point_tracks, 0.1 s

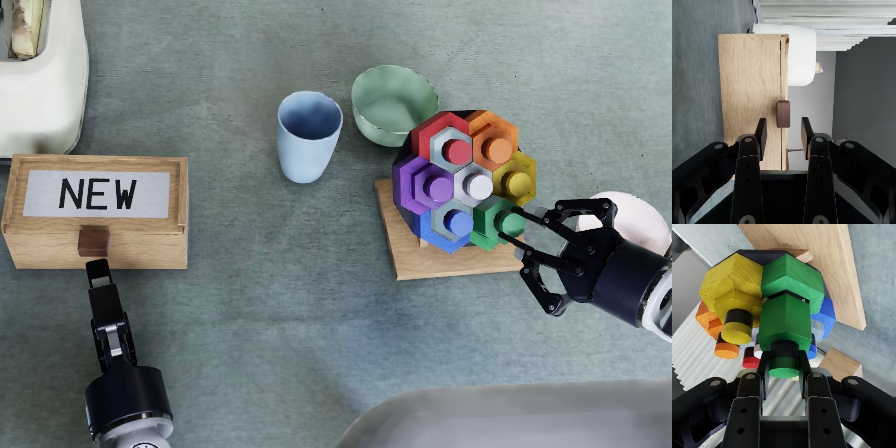R 198 3 909, -72 -41 56, -46 89 7, 27. L -240 57 846, -32 -82 47, 13 -54 -83, 36. Camera 845, 13 -54 -83
0: (616.0, 275.6, 0.841)
1: (526.7, 207.7, 0.907)
2: (506.6, 245.8, 0.910)
10: (124.3, 387.4, 0.790)
11: (97.4, 266.6, 0.823)
12: (103.1, 293.0, 0.870)

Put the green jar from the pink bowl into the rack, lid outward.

0: (612.2, 274.3, 0.846)
1: (517.5, 217.9, 0.912)
2: (509.0, 234.0, 0.913)
10: (124.4, 387.1, 0.789)
11: (97.4, 266.6, 0.823)
12: (103.1, 292.5, 0.869)
